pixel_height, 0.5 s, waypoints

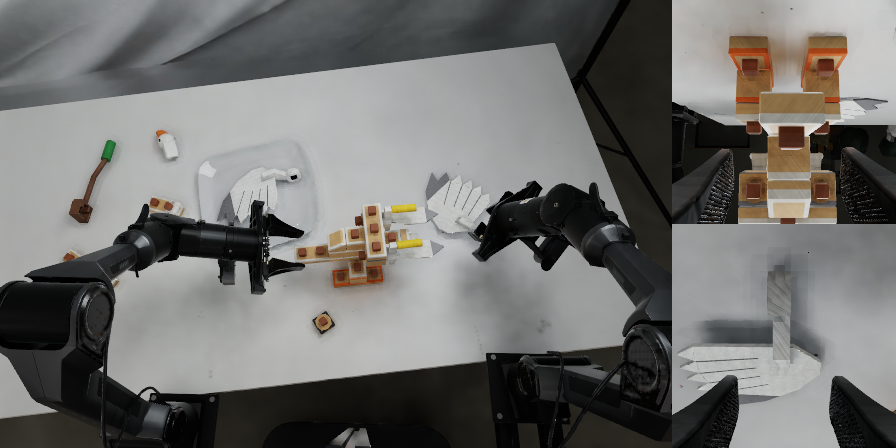R 229 753 319, -26 91 32, -66 7 -75, 49. L -111 736 271, 87 50 6, -8 0 100, 55. Camera 840, -5 92 40, 100 6 0

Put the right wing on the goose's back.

R480224066501500500487 L307251088502500500499
